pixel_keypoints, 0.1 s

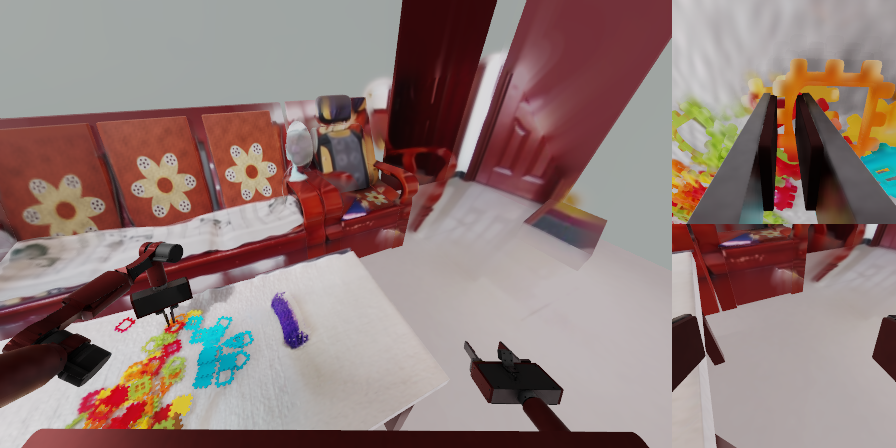R 425 354 652, 1 -22 98, 100 1 -1, 92. L -601 352 831, -3 93 37, 73 -23 64, 9. Base. Camera 793, 0 -81 -58

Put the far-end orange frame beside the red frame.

R680742500 L328603497339641493333645501 B500500500
